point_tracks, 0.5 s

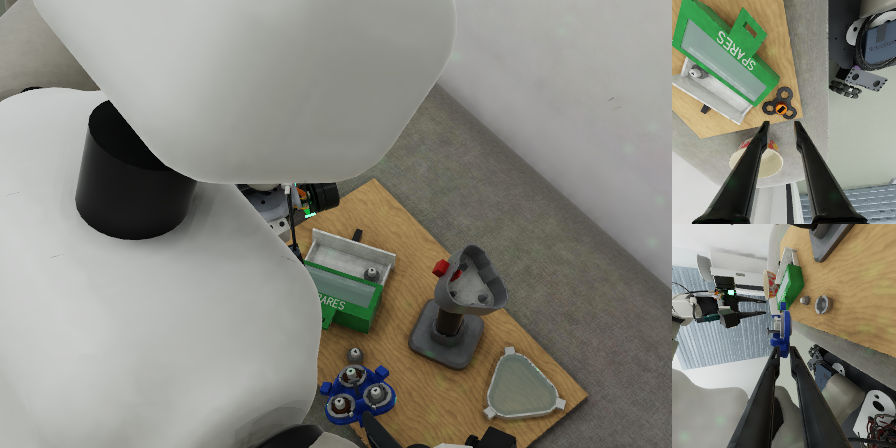R 34 189 744, -40 -52 75, 20 75 63, 7. L -79 24 875, -1 54 84, -93 31 -21, 27. Camera 819, 0 -56 -83
0: (435.7, 529.2, 0.654)
1: (370.0, 416.7, 0.735)
2: (375.1, 433.8, 0.753)
10: (256.3, 181.7, 0.774)
11: (244.2, 252.2, 0.870)
12: (284.1, 238.8, 0.880)

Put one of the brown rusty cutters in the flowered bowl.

0: (435.5, 529.0, 0.654)
1: (370.6, 418.9, 0.738)
2: (374.3, 431.5, 0.750)
10: (269.0, 171.1, 0.753)
11: (257.8, 248.9, 0.846)
12: (298.3, 236.6, 0.854)
